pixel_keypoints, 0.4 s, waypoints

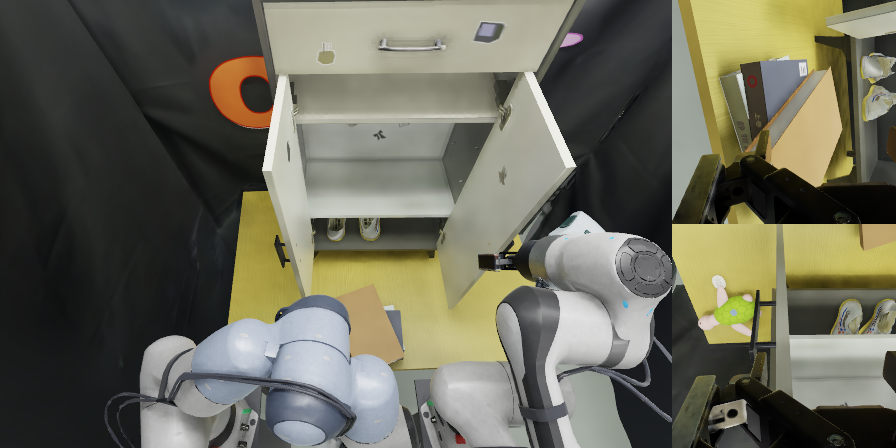R 352 75 774, -2 7 100, -100 2 -2, 88. L 28 460 1056, -13 -49 86, 7 -87 -48, 88. Camera 1343, -2 -53 -85

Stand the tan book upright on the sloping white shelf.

L523815600527743538525752570
